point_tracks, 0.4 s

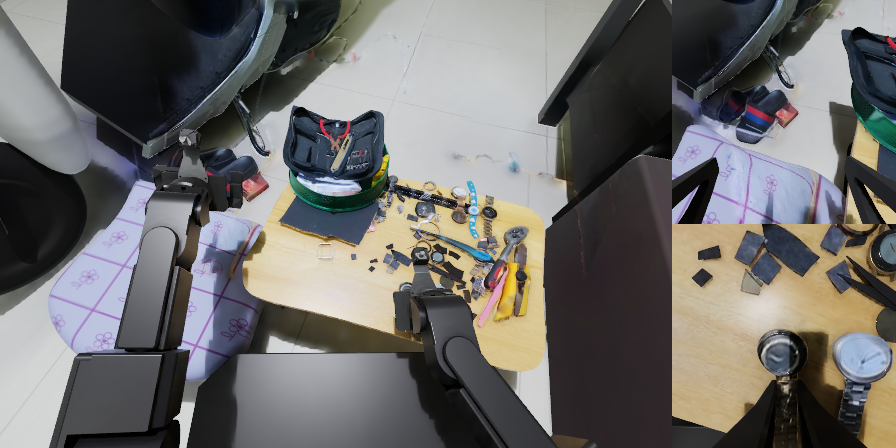R 152 160 599, 0 16 99, 100 -5 1, 16. L -251 -93 593, -10 -45 89, 99 6 14, 99. Base. Camera 626, 0 -51 -86
0: (430.9, 311.9, 0.481)
1: (403.1, 304.5, 0.599)
2: (420.7, 303.5, 0.599)
10: (189.2, 199.5, 0.486)
11: (240.6, 179.5, 0.602)
12: (177.7, 174.3, 0.585)
base: (0.000, 0.000, 0.000)

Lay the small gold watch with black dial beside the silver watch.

0: (429.0, 313.4, 0.492)
1: (405.5, 306.3, 0.610)
2: (415.3, 305.7, 0.610)
10: (189.4, 199.4, 0.486)
11: (240.8, 179.4, 0.602)
12: (177.8, 174.3, 0.585)
